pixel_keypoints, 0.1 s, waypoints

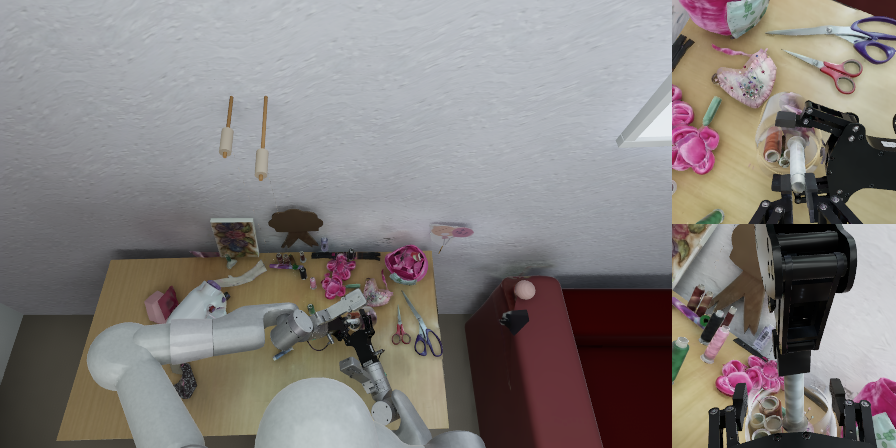R 48 275 1210, -35 -84 42, 77 -51 -38, 66. L 25 273 1162, 50 12 86, 50 77 -40, 11. Camera 1314, -1 -48 -88

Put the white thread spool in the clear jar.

R533703500508650497525636504 L490652513514651514510643510
